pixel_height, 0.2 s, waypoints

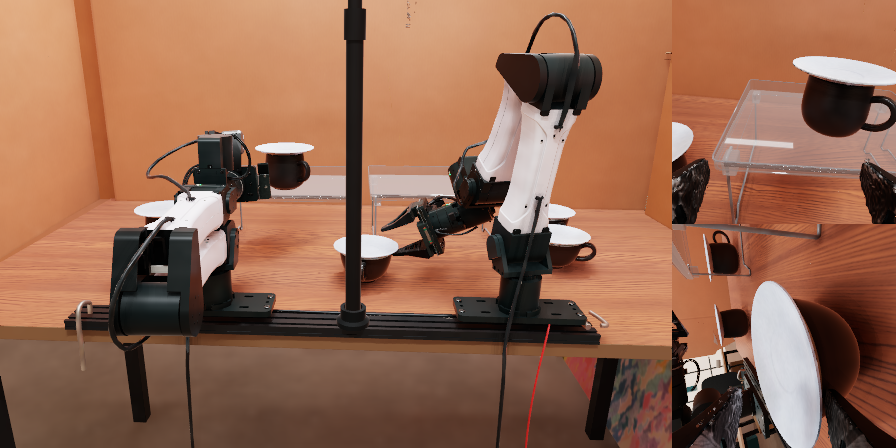R 114 356 1006, -88 43 22, 42 90 -8, 48. L -193 243 1060, 5 6 100, 100 -8 -4, 96. Camera 443, 0 31 95, 100 0 0

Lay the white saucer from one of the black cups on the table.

R395248073495503498499 L240177200
